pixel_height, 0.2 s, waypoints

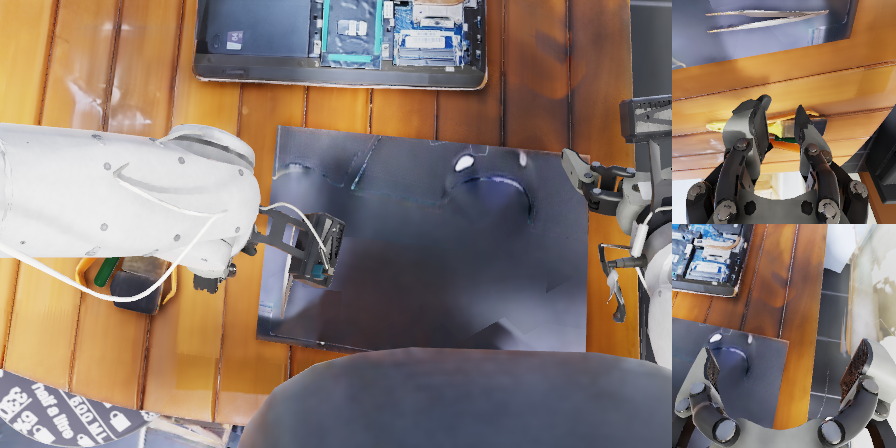R 293 802 275, -7 56 83, 99 -3 10, 121. L -120 879 174, -4 100 1, -23 0 -97, 20. Camera 953, 0 97 23, 100 0 0

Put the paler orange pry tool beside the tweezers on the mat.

L212250074500534499501
